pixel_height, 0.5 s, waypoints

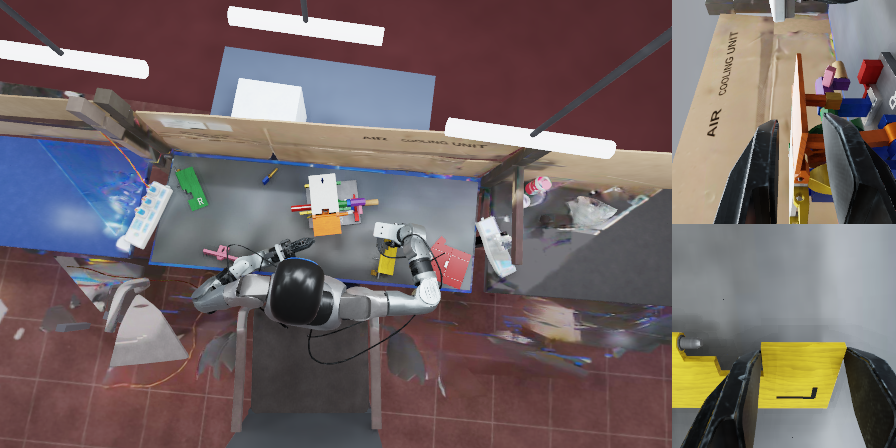R 178 1232 146, -32 95 7, 18 -1 98, 40. L -76 1145 122, 93 0 37, 0 100 0, 20. Camera 1270, 0 99 15, 100 0 0

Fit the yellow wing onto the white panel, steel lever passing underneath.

R389235065499500502460 L311241125500500500501
